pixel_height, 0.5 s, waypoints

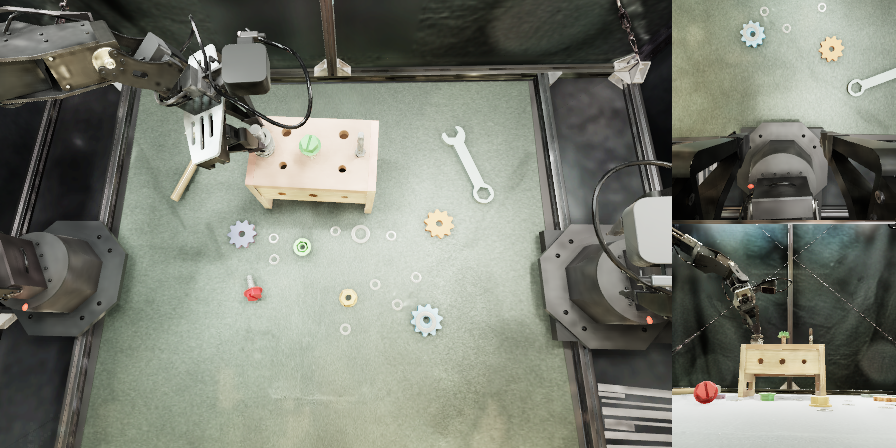R 291 386 54, -20 98 1, 2 -1 100, 58. L -138 469 260, 48 88 7, -12 -2 99, 30. Camera 645, -4 97 25, 100 5 0

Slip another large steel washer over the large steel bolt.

R626262258500500500500 L258135175500500501519
